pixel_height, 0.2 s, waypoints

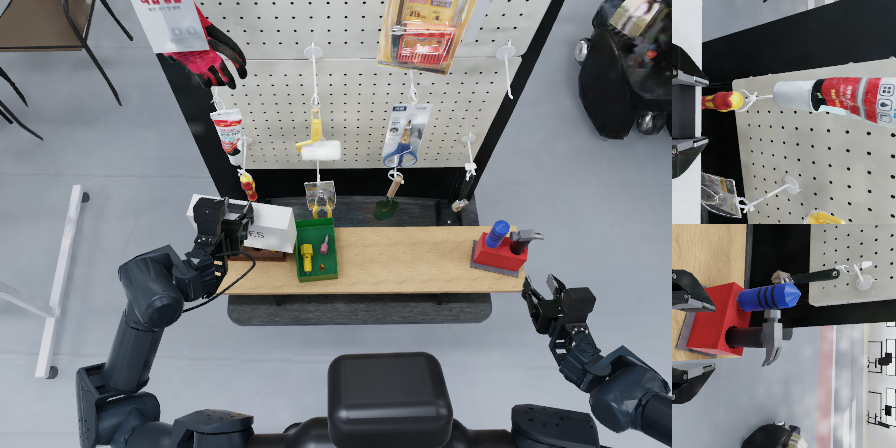R 431 1013 352, -4 42 91, 100 -1 5, 46. L -232 897 486, 14 43 89, 99 1 -16, 44. Camera 1322, -2 90 44, 100 2 0

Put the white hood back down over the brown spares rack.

R539283309500500500499 L225204425502488498456
